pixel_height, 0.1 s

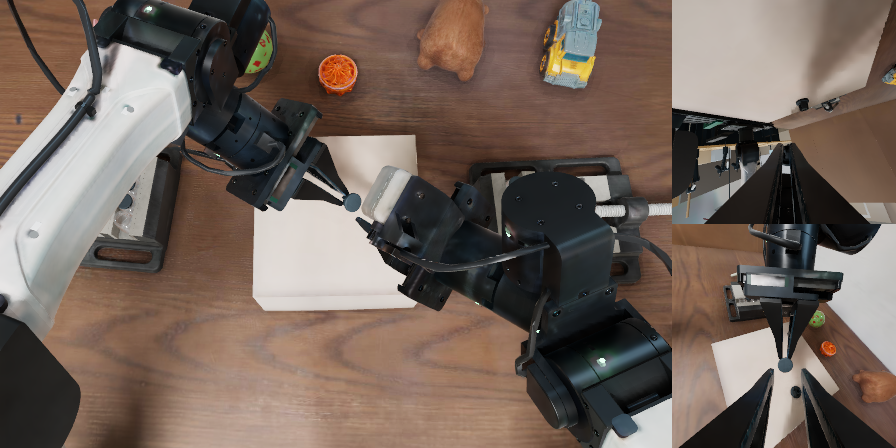R 34 509 156, -69 48 54, 50 -23 84, 27. L -4 542 184, 68 69 -25, 50 -19 84, 8. Camera 712, -1 96 27, 100 1 0

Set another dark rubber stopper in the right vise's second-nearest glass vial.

R374214194497501498501 L331194177501499498496
